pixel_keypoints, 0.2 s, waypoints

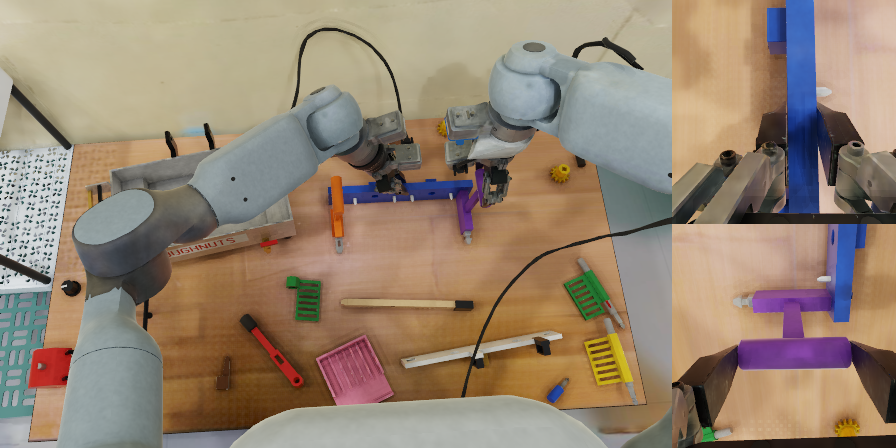R 263 -67 923, 7 38 92, -6 -92 38, 72. L 139 -70 1029, 50 31 81, 5 92 -38, 16. Camera 965, 0 -38 -92

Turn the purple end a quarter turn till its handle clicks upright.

R656394499646476500638412498 L543413500569455503567441497
